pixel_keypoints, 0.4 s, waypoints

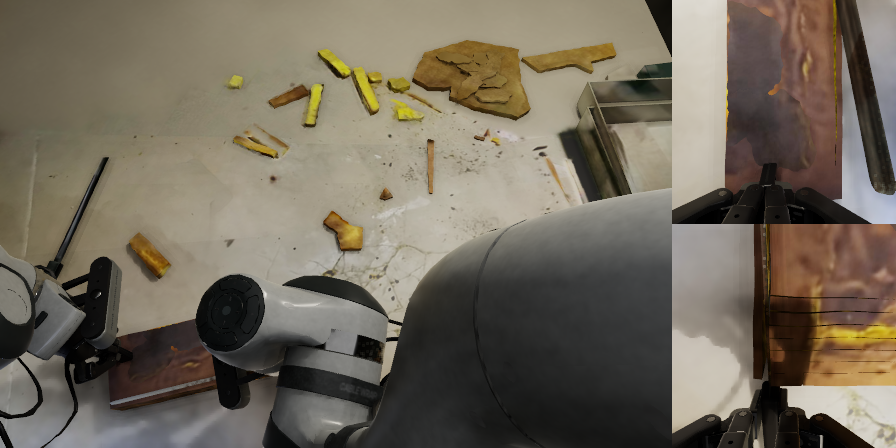R -48 211 706, 13 38 92, -28 -87 40, 17. L -338 209 691, 25 56 79, 22 76 -61, 0. Camera 772, 0 -43 -90

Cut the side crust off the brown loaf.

R456689531479709530476691521 L236657517289709512290691512
